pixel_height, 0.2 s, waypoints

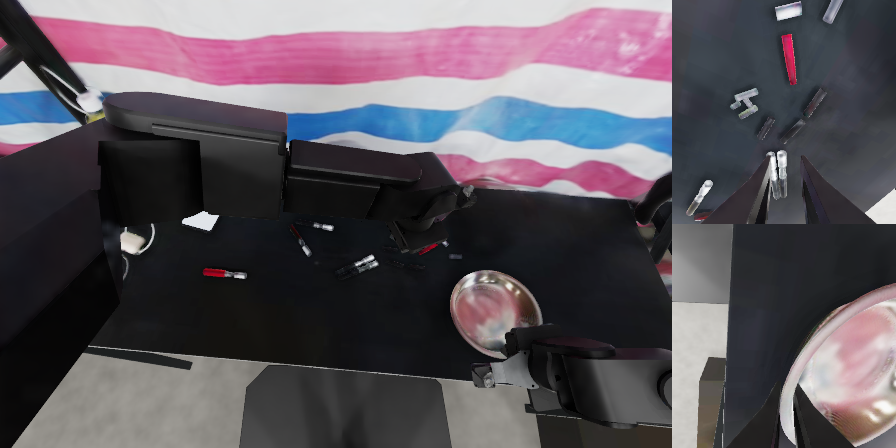R 279 528 56, -3 96 26, -11 -26 96, 9. L 120 483 237, 0 100 -2, 36 -2 -93, 22. Base. Camera 556, 0 87 50, 100 0 0

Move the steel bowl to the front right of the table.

R508355028500501499492 L428237071500490499501 B500500500
